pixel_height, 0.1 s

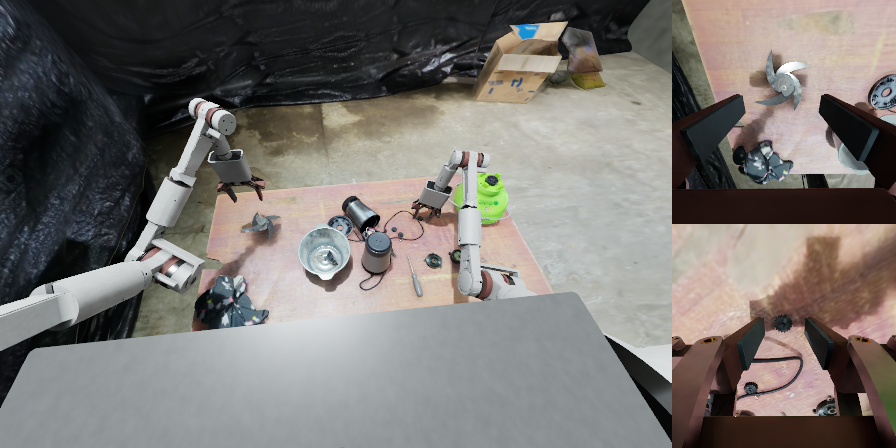R 345 790 499, 0 100 -1, 91 0 -41, 46. L -295 614 463, -1 100 0, 100 1 9, 77. Base. Head -6 59. Camera 804, 0 86 51, 100 0 0

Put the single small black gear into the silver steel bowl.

R421218015500500500455 L249199191500500500501 E500500
